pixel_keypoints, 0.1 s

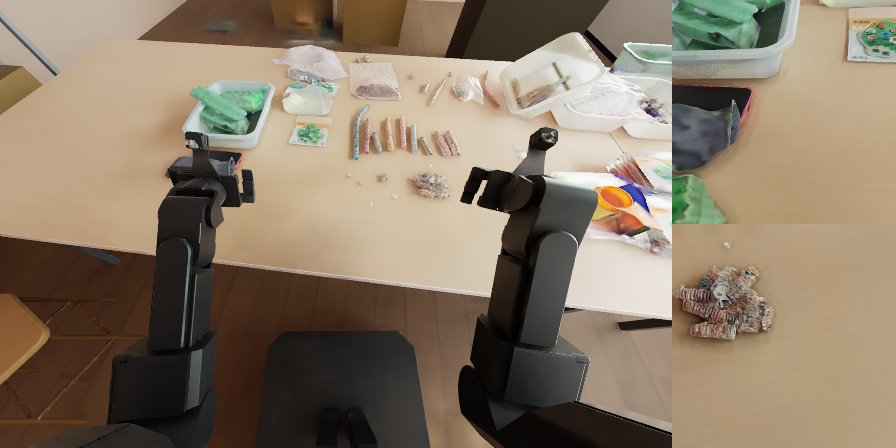R 325 -68 459, 22 -23 95, 95 26 -15, 99. L -242 -112 487, -9 -58 81, 99 3 13, 99. Base. Camera 562, 0 -50 -86

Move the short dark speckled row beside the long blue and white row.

R692461500627441500688462500 B510497506
